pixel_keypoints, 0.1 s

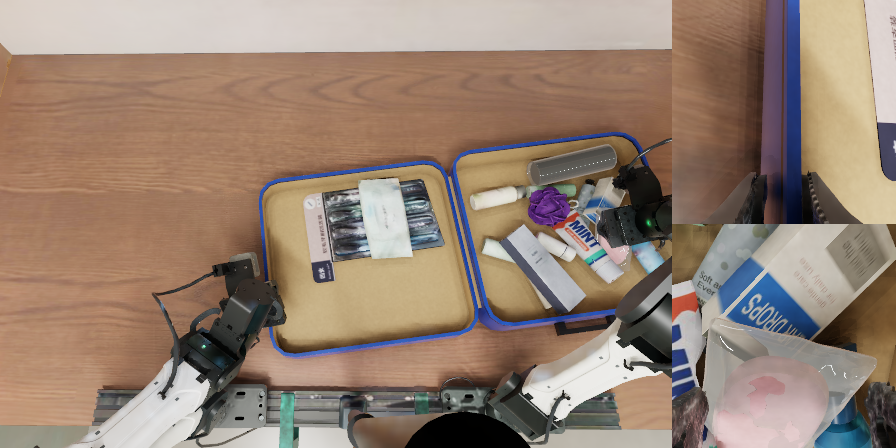R 537 -1 897, 3 7 100, 97 -24 -1, 76. L -126 118 885, 18 -35 92, 94 -23 -27, 15. Camera 914, -2 -34 -94

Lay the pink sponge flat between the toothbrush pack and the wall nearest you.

R821496518755513513800496518 L410647500439593501426597499
